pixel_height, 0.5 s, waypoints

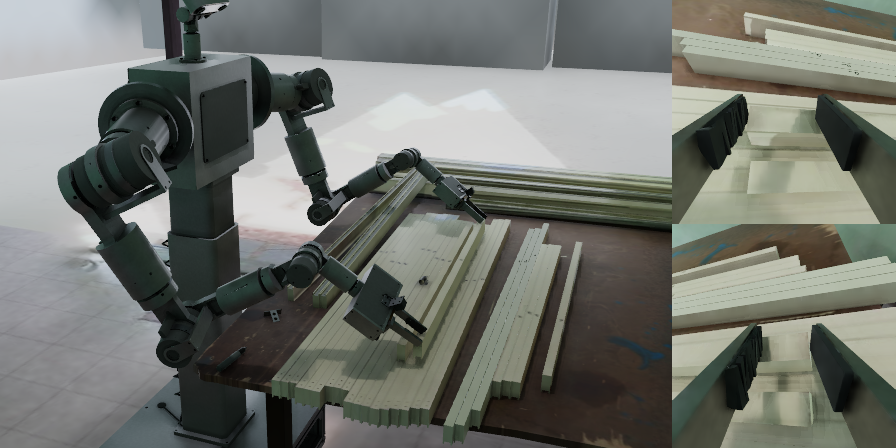R 182 795 1464, 79 59 -12, -32 24 -91, 34. L 464 794 2239, 72 58 -37, -35 -16 -92, 50. Camera 909, 0 34 94, 100 0 0

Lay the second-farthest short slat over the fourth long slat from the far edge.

R415339100500500500498 L478223097500500500499
